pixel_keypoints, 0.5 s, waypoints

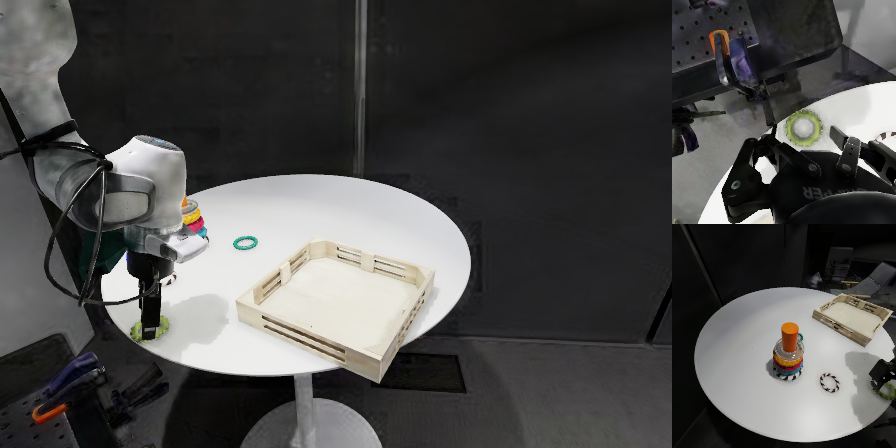R -350 184 730, -23 90 36, -42 -43 80, 88. Camera 528, -1 -88 -48

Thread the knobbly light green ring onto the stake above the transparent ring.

R317570508314681508312626506
